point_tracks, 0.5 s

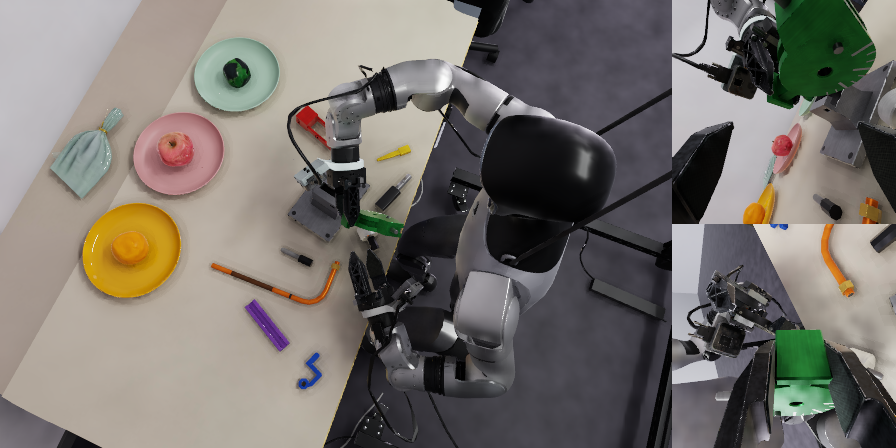R 22 -10 888, 5 96 28, -32 -25 91, 30. L 48 59 889, -29 -95 12, 39 0 92, 82. Camera 972, 0 -30 -96
0: (345.2, 151.4, 0.855)
1: (353.0, 221.6, 0.866)
2: (343.4, 214.9, 0.911)
10: (382.8, 321.6, 0.875)
11: (371.6, 255.0, 0.936)
12: (352.4, 258.6, 0.843)

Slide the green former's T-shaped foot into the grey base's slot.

0: (341.8, 158.1, 0.853)
1: (345.3, 227.3, 0.866)
2: (341.7, 225.3, 0.885)
10: (392.0, 320.0, 0.876)
11: (382.3, 252.6, 0.935)
12: (365.6, 256.3, 0.840)
